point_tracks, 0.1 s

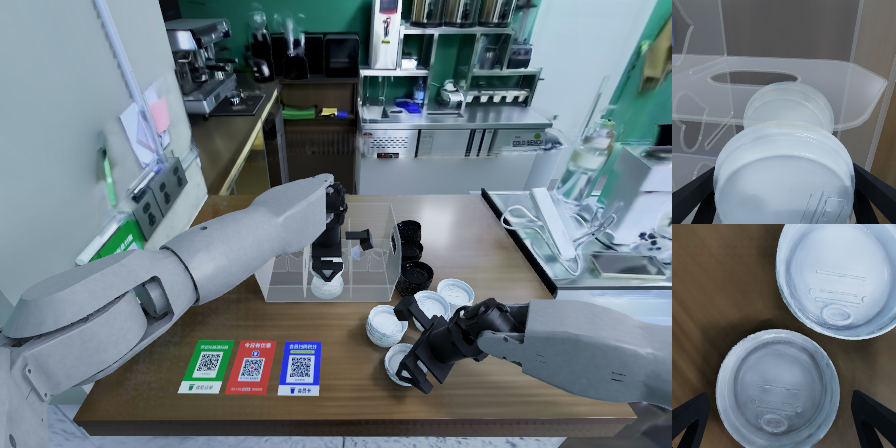R 150 263 649, -40 52 75, 64 -43 64, 89. L -21 100 809, -1 74 68, 1 68 -74, 80. Base. Camera 635, 0 -81 -58
0: (454.0, 342.7, 0.559)
1: (398.5, 378.6, 0.614)
2: (425.8, 340.2, 0.684)
10: (326.6, 229.3, 0.728)
11: (327.2, 281.4, 0.772)
12: (327.4, 250.0, 0.846)
base: (0.000, 0.000, 0.000)

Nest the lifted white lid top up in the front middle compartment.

0: (452.4, 342.9, 0.562)
1: (397.2, 378.9, 0.616)
2: (424.9, 340.3, 0.687)
10: (326.4, 230.0, 0.732)
11: (326.9, 280.8, 0.779)
12: (327.2, 251.0, 0.848)
